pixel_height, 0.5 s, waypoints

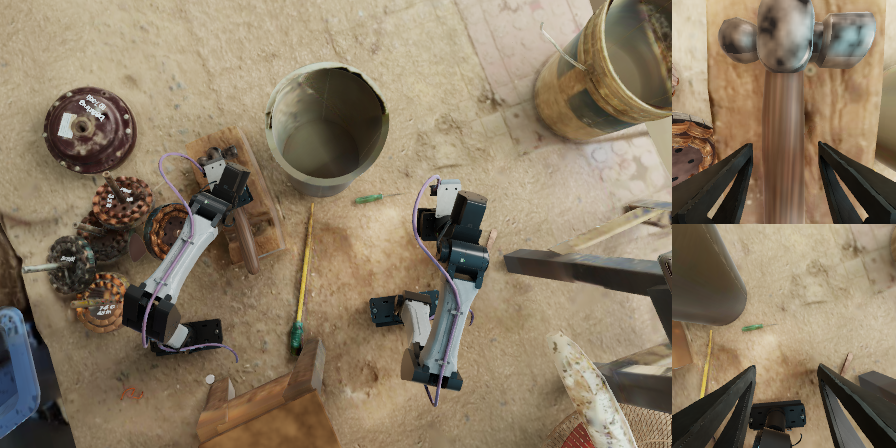R 241 1025 79, -3 91 42, 100 2 4, 60. L -272 1182 147, -14 94 32, 93 2 37, 64. Camera 1305, 1 100 5, 100 -1 0

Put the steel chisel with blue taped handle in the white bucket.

R465251192508524498499 L205206213511501496526
